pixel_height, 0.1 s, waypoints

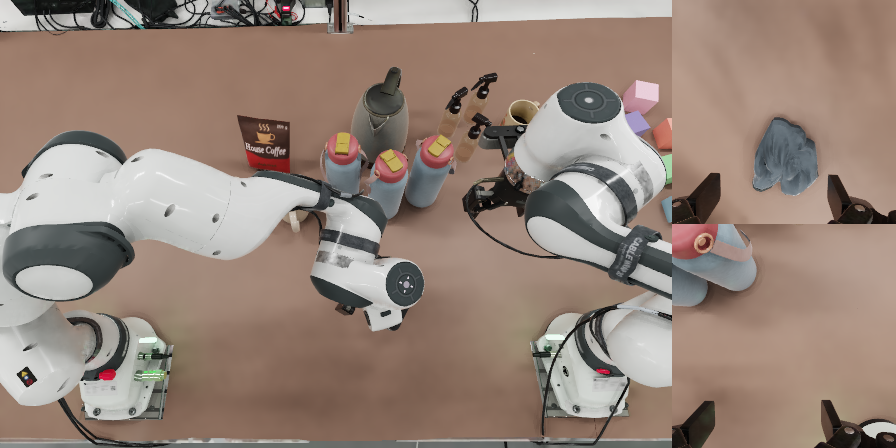R 301 774 318, 0 100 0, 100 0 4, 86. L 12 972 228, -23 94 23, -49 9 -87, 85. Camera 1036, -2 93 36, 100 2 0

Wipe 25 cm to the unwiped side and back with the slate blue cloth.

R496214262500500501499 L349275150496501503501
